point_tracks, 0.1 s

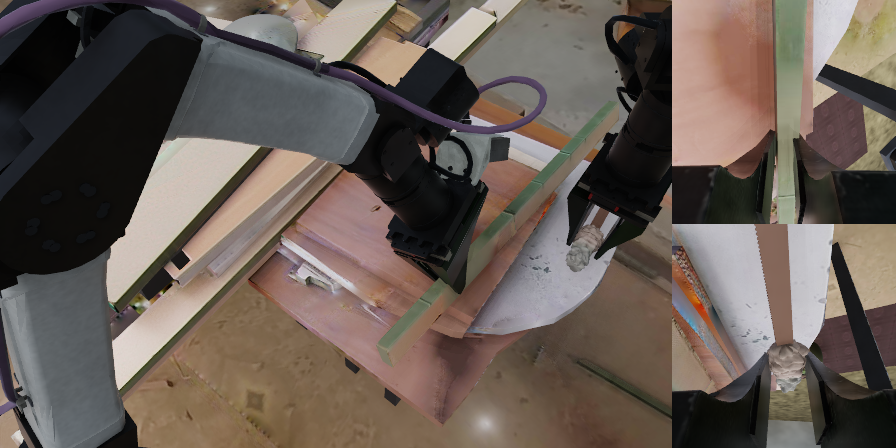R 292 17 640, 1 60 80, 78 50 -38, 28. L 128 58 610, 59 51 62, 62 20 -76, 14. Camera 551, -5 -59 -81
0: (632.2, 167.8, 0.545)
1: (569.3, 228.4, 0.650)
2: (609.1, 249.6, 0.631)
10: (395.4, 220.8, 0.535)
11: (464.9, 281.2, 0.597)
12: (440.8, 272.8, 0.623)

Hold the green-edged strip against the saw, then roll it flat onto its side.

0: (624.8, 161.9, 0.554)
1: (576.3, 216.1, 0.662)
2: (591.3, 225.8, 0.655)
10: (386.8, 217.3, 0.553)
11: (463.9, 276.7, 0.604)
12: (450.6, 274.3, 0.620)
